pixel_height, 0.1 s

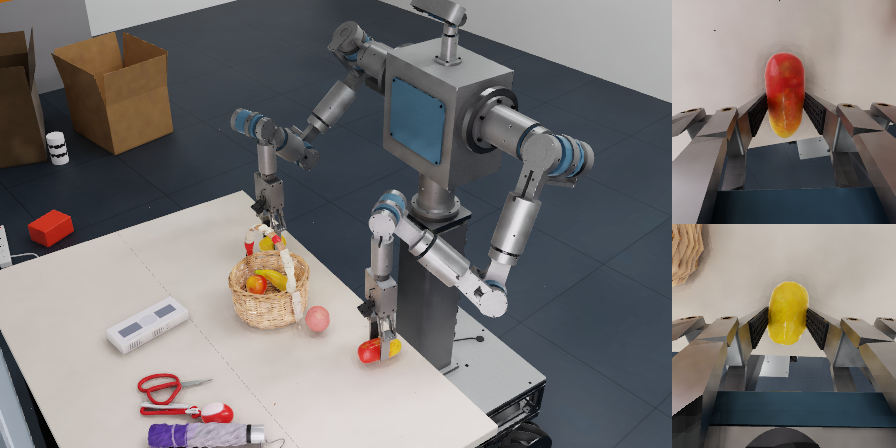R -178 1229 1703, 0 100 0, -59 0 81, 45. L 102 1247 1301, 1 100 -1, -40 1 92, 45. Camera 1275, 0 56 83, 100 0 0

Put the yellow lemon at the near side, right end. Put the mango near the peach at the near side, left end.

R276246034499502499455 L379348028500500500530
